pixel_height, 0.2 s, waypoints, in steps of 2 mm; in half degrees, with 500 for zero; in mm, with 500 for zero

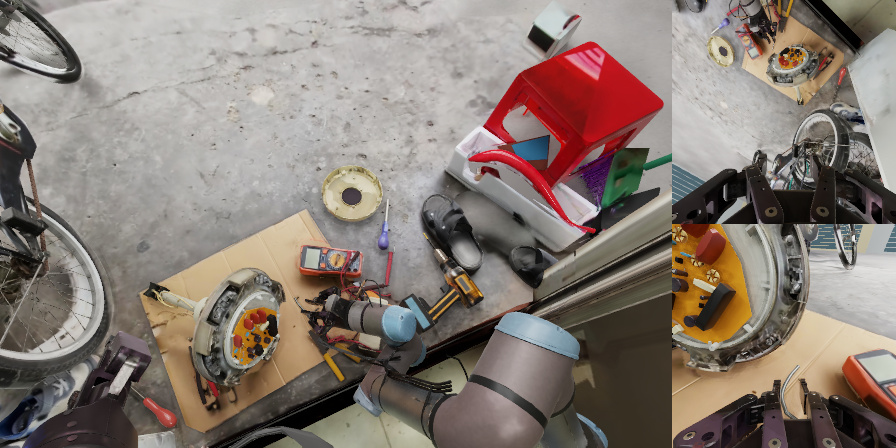R -77 1086 252, -75 61 27, 33 -1 94, 26. L -236 419 31, -42 74 53, -53 27 -80, 57. Camera 1138, 0 91 42, 100 0 0

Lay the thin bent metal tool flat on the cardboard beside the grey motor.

R308308023500500500475 L100373359500500500501
